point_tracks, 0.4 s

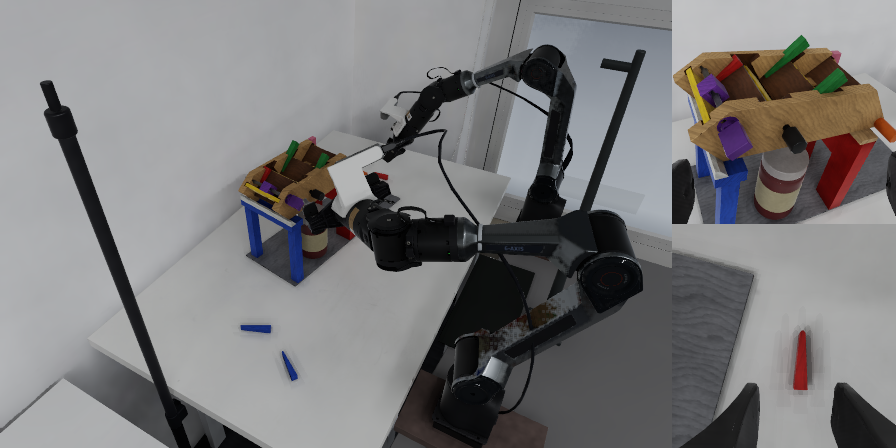R 151 -195 1326, -42 55 72, 41 -59 69, 33. L -6 -52 826, -37 -33 87, 88 -43 21, 88. Camera 775, 0 -78 -63
0: (413.4, 123.5, 1.239)
1: (387.1, 158.5, 1.308)
2: (393.5, 149.2, 1.344)
10: (361.6, 216.0, 0.722)
11: (359.3, 181.2, 0.838)
12: (304.9, 207.3, 0.815)

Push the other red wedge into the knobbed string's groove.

0: (417.3, 128.9, 1.251)
1: (393.5, 165.2, 1.318)
2: (400.2, 156.5, 1.354)
10: (362.2, 216.0, 0.723)
11: (360.6, 180.9, 0.838)
12: (306.1, 207.0, 0.816)
